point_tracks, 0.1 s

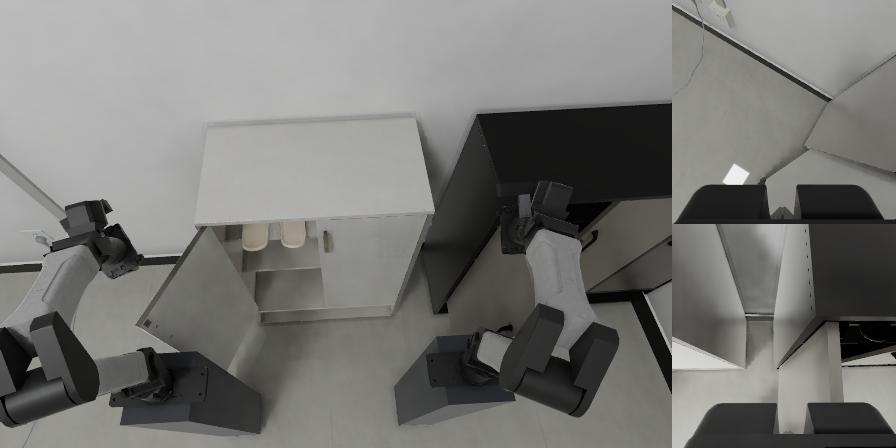R 392 50 900, 9 -7 99, 99 -9 -9, 0. L -469 102 920, -22 7 97, 83 -51 23, 0. Camera 827, -1 -50 -87
0: (528.8, 253.2, 0.780)
1: (503.2, 246.3, 0.900)
2: (512.2, 245.5, 0.899)
10: (119.4, 269.4, 0.803)
11: (139.5, 265.2, 0.922)
12: (131.4, 269.8, 0.918)

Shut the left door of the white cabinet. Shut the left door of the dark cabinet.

0: (516.1, 267.2, 0.788)
1: (493.3, 264.8, 0.908)
2: (502.3, 265.8, 0.906)
10: (114.7, 287.0, 0.805)
11: (139.7, 286.8, 0.923)
12: (131.0, 290.3, 0.919)
